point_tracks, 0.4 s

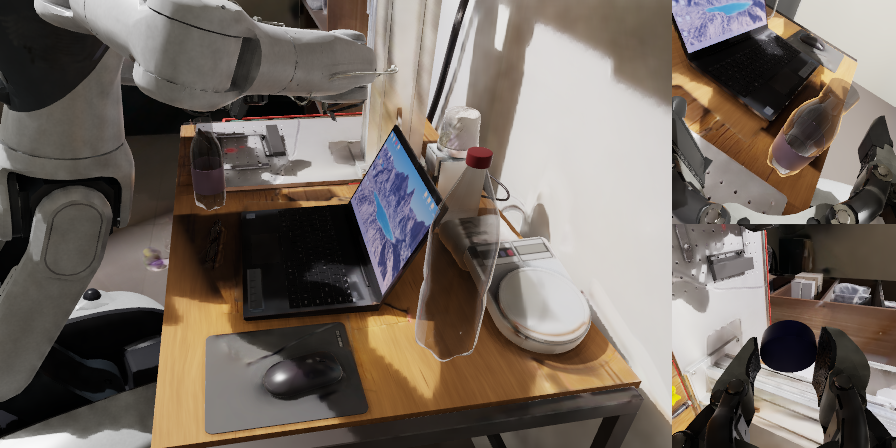R -86 -280 1071, -40 -16 90, -4 -98 -20, 43. L -243 -245 1164, 59 54 -60, -72 2 -69, 120. Camera 624, 3 -84 -54
0: (314.4, 74.0, 0.963)
1: (292.5, 95.6, 1.078)
2: (290.5, 62.1, 1.065)
10: (195.1, 84.7, 1.236)
11: (189.8, 102.8, 1.116)
12: (247.9, 110.9, 1.212)

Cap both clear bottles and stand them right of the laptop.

0: (311.4, 39.5, 0.950)
1: (300.7, 73.8, 1.065)
2: (295.3, 64.9, 1.065)
10: (168.5, 114.7, 1.259)
11: (163.6, 138.9, 1.143)
12: (223.4, 128.8, 1.229)
